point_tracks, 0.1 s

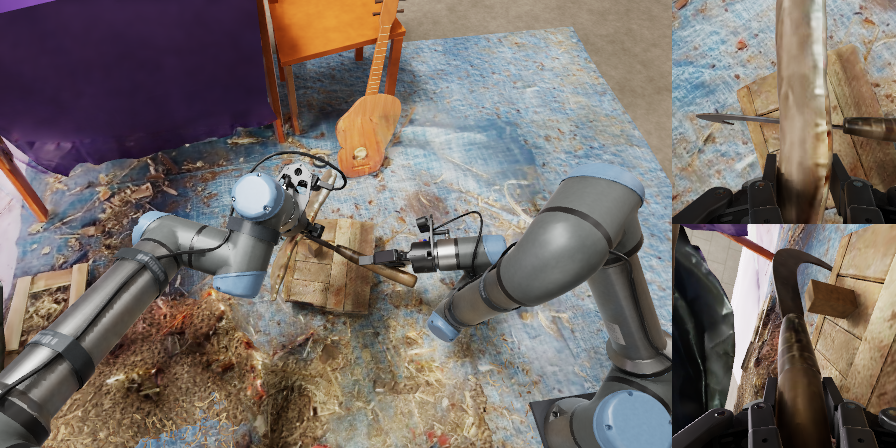R 71 92 1057, -96 10 27, 29 22 93, 33. L -76 7 963, 15 16 98, 91 35 -20, 36. Camera 1135, 0 -50 -87
0: (415.0, 257.8, 1.025)
1: (362.9, 260.2, 1.033)
2: (367.7, 263.1, 1.082)
10: (287.7, 217.8, 0.846)
11: (313.2, 231.6, 0.958)
12: (290.5, 222.7, 0.969)

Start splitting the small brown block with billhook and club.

0: (414.2, 258.4, 1.028)
1: (363.8, 261.9, 1.052)
2: (365.7, 262.8, 1.071)
10: (287.6, 217.8, 0.846)
11: (305.8, 228.7, 0.961)
12: (297.7, 225.5, 0.965)
